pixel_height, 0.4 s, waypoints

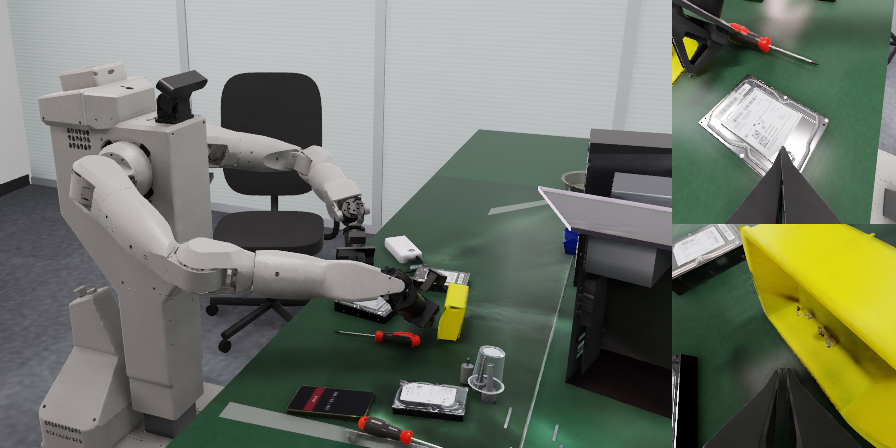R 228 864 1670, 46 70 54, 66 14 -74, 9. L 55 828 1818, 4 67 -74, -100 0 -6, 0. Base. Camera 884, 0 34 94, 100 0 0

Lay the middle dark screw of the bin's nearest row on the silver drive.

R429323016500500500501
